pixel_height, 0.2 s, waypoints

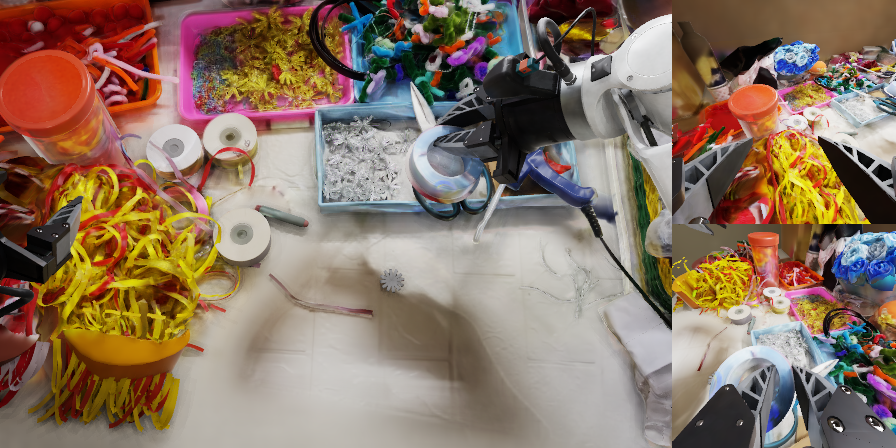R 126 696 387, -73 67 16, 21 0 98, 17. L -296 629 282, 27 56 78, 94 1 -34, 80. Camera 812, 0 93 37, 100 0 0

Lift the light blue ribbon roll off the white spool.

R511167129500490493483
